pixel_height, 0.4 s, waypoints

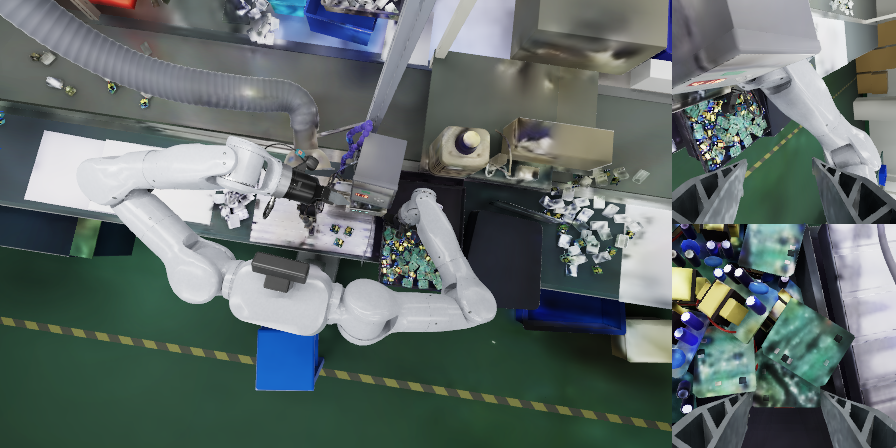R 224 1066 87, -20 96 -20, -94 -12 33, 37. L 14 657 114, 81 55 -20, 50 -83 -26, 39. Camera 1142, 0 100 10, 100 0 0

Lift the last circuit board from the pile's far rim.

R393227077500500500486 L341204486500500500501
